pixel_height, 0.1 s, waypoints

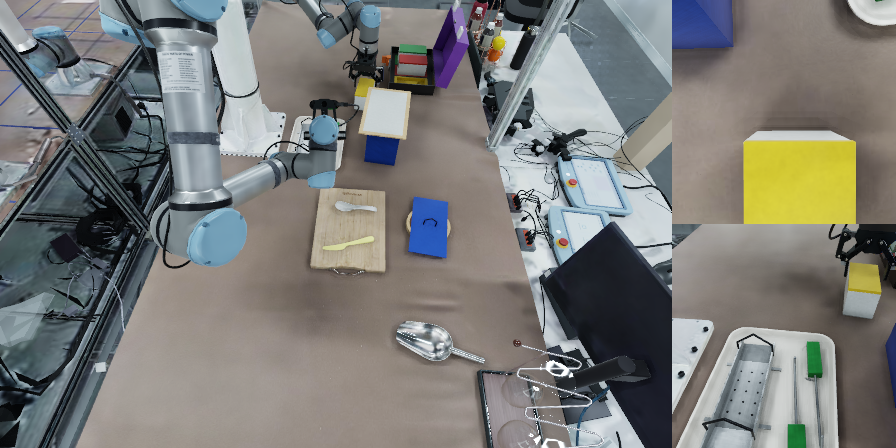R -33 818 928, -2 71 70, 100 1 2, 45. L 136 922 1368, 0 100 0, -98 0 21, 87. Camera 994, 1 82 57, 100 -1 0

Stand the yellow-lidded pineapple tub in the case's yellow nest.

R325137176500500500499 L365089066500500500501
